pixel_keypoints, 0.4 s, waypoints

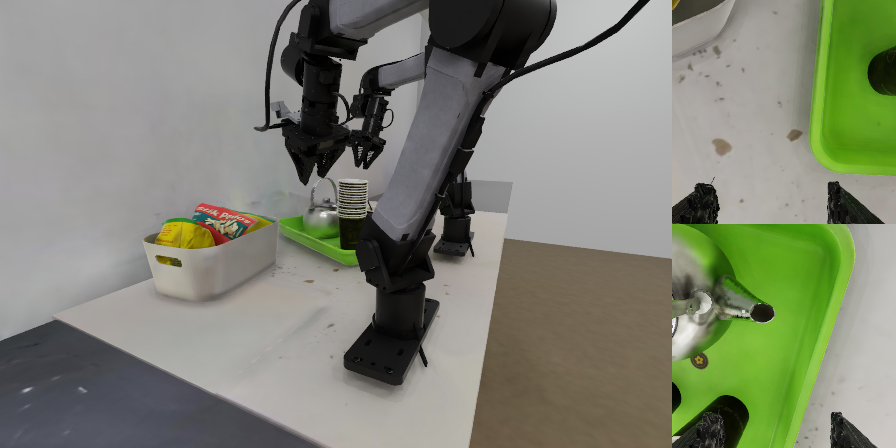R 80 -182 1028, -25 96 10, 64 8 76, 41. L -43 -91 624, -13 77 62, 74 -34 58, 41. Camera 265, 1 -97 -24

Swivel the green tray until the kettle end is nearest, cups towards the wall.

R534374537521426525532433515 L499359574508433568486448587
